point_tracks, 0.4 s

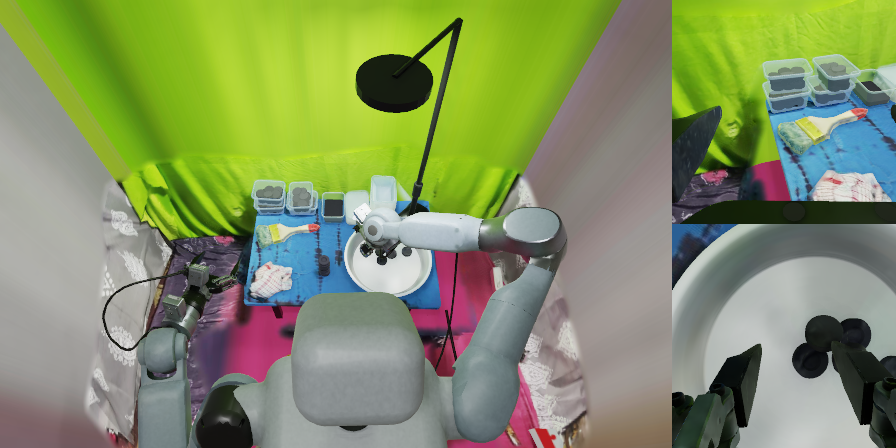R 119 81 1295, 2 26 97, 82 -56 14, 48. L -309 86 1098, 24 -65 72, 97 21 -14, 101. Camera 1216, -1 -54 -84
0: (375.9, 241.1, 1.179)
1: (364.4, 255.3, 1.291)
2: (381.3, 243.3, 1.300)
10: (201.6, 289.3, 1.012)
11: (243.6, 260.3, 1.090)
12: (202.2, 250.7, 1.106)

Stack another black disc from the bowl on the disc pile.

0: (381.7, 240.7, 1.190)
1: (370.2, 254.9, 1.301)
2: (387.0, 242.7, 1.310)
